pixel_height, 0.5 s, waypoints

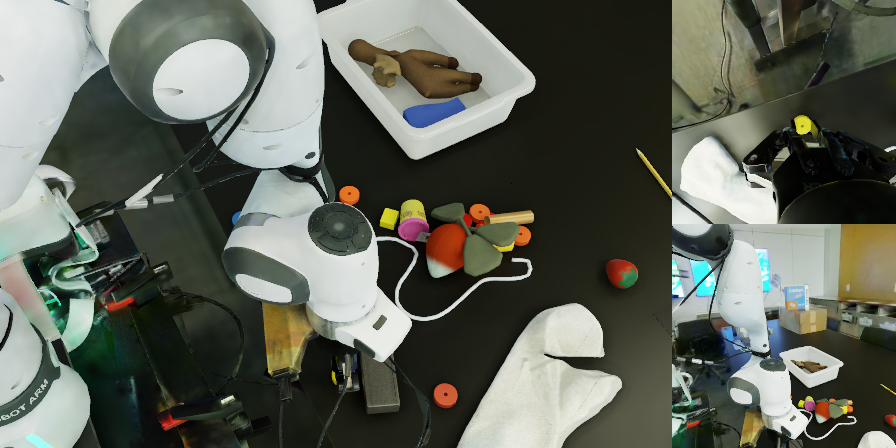R 6 1020 482, 1 100 -1, -14 1 99, 33. Camera 1048, 0 81 59, 100 0 0

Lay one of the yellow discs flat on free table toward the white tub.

R324279076501501502467
